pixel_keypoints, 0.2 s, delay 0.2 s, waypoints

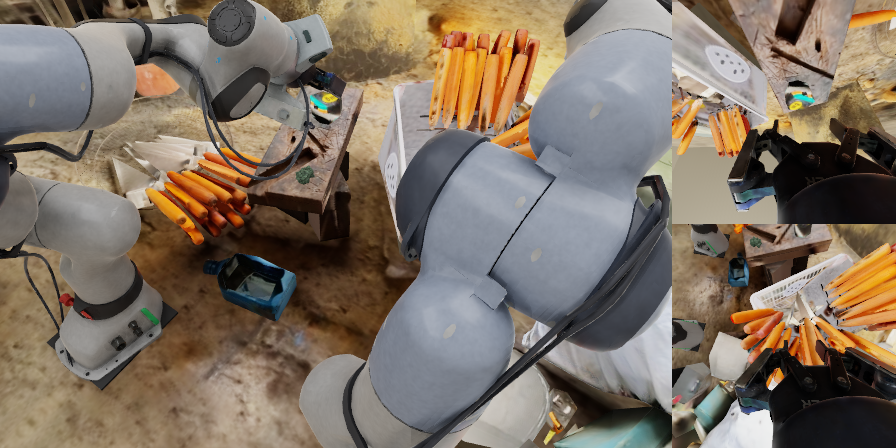R 359 -164 848, -41 41 82, 40 -72 56, 53. L -35 -282 996, 31 -2 95, -87 -40 27, 88. Camera 958, 0 -61 -79

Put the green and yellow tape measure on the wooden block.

R766289500705376502712339498 L455260474454273479504301476
